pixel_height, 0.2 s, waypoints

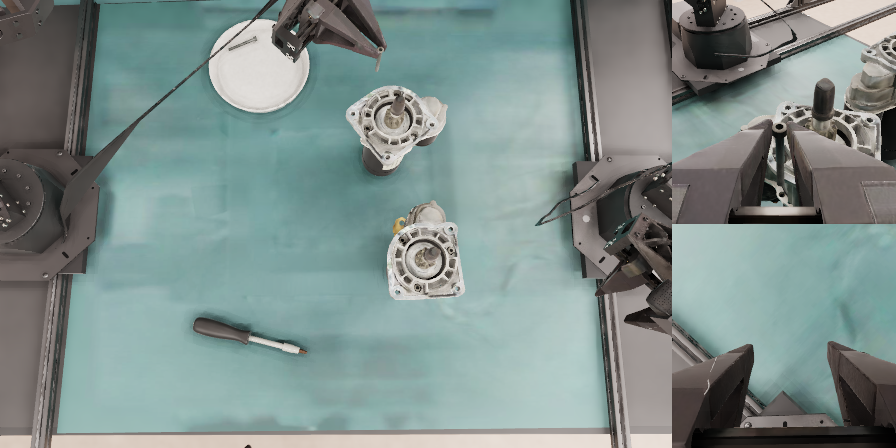R 340 598 22, -30 91 -29, -70 -1 71, 39. L 57 561 329, 77 17 -62, -63 0 -78, 7. Camera 799, 2 98 19, 100 -2 0

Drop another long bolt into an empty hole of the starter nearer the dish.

R619304201500500500501 L381049237500500501493
